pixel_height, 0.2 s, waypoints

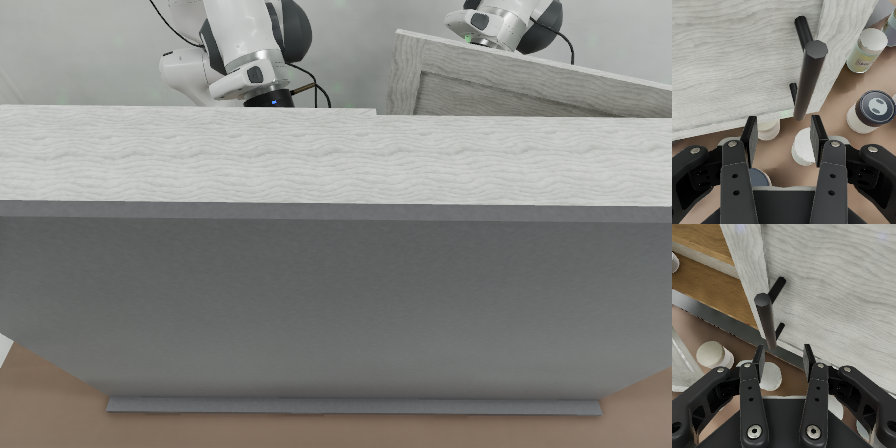R -54 487 427, 31 71 -63, -89 0 -45, 45. L 201 488 570, -40 71 -57, -83 -1 56, 45. Camera 879, 1 80 60, 100 -1 0

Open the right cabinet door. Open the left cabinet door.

R313191392491493495501 L430133394490506505499
